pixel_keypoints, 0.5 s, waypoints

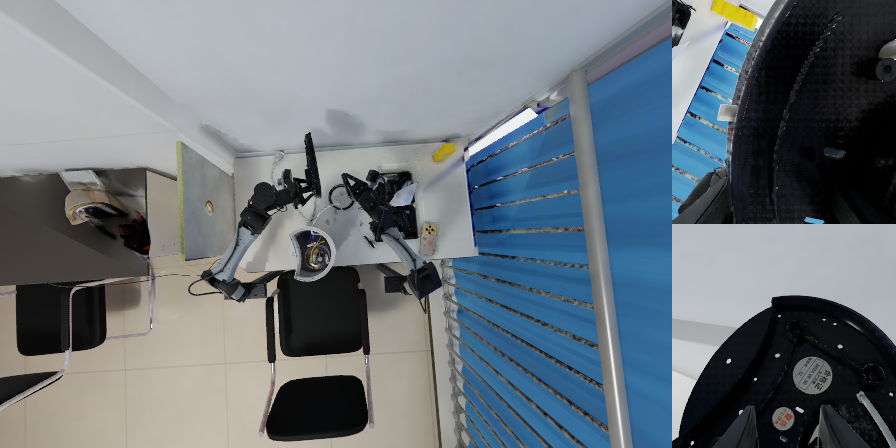R 36 -163 823, -65 -68 -35, -27 -22 94, 28. L -82 -132 854, 90 -36 24, 2 -53 -85, 42. Camera 1207, -1 -5 -100

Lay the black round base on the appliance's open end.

R520459500500421509497422497 L445466455477440432480454427
